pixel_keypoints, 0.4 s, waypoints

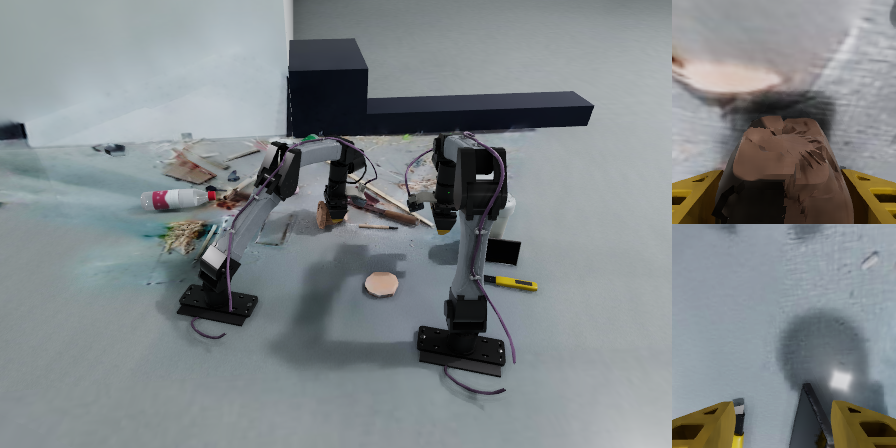R 291 7 1209, -3 87 50, 8 -49 87, 44. L -6 -32 1417, -9 81 58, 20 58 -79, 52. Camera 850, -1 -80 -60

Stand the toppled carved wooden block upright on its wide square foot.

R610446500605514497602495503 L501423464502474489498458472
